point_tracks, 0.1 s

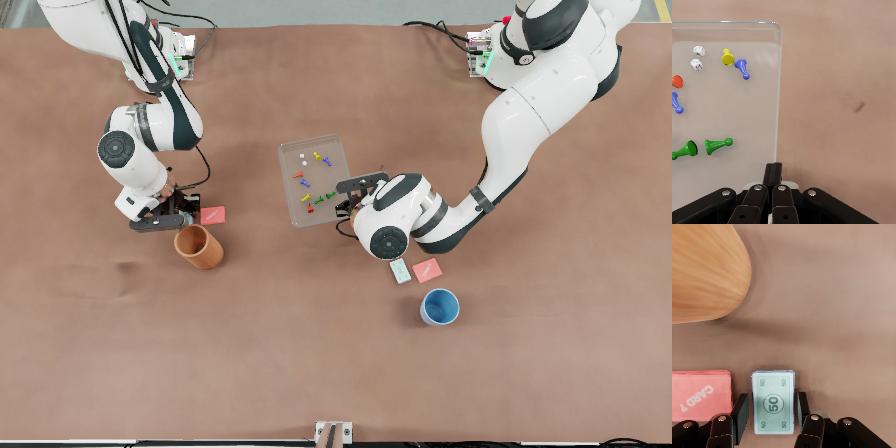R -401 -25 1105, 2 34 94, -99 11 -2, 45. L 52 -65 1098, -13 -29 95, 97 -22 6, 2. Camera 1037, -2 -35 -94
0: (166.4, 196.3, 0.992)
1: (197.0, 213.2, 1.105)
2: (172.3, 215.8, 1.104)
10: (364.5, 211.4, 0.984)
11: (359.9, 198.5, 1.099)
12: (351.6, 200.3, 1.097)

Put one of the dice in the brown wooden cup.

0: (163.3, 191.6, 0.973)
1: (194.6, 209.4, 1.086)
2: (169.9, 212.0, 1.085)
10: (364.6, 211.4, 0.984)
11: (359.6, 198.5, 1.098)
12: (352.0, 200.2, 1.097)
